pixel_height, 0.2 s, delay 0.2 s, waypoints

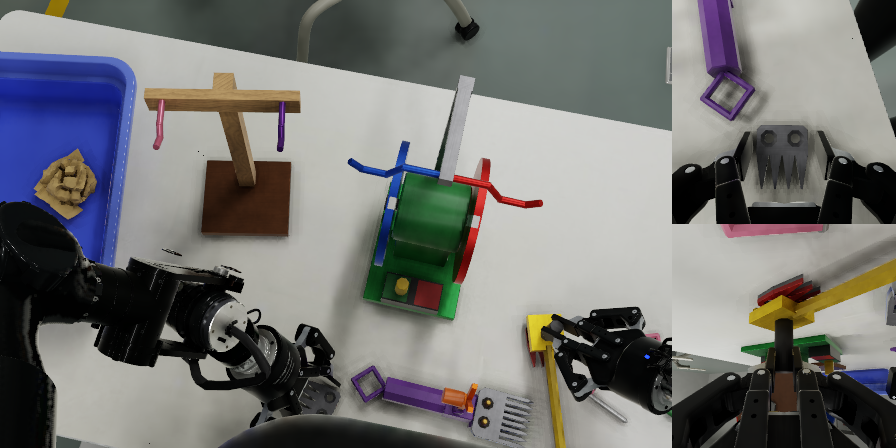R 275 970 230, -54 65 53, -69 1 -73, 18. L -18 1022 144, 47 86 -22, -43 0 -90, 60. Camera 1034, 0 93 36, 100 0 0

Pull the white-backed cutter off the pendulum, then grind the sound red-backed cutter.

R555333055500500501482 L322405012499500500501
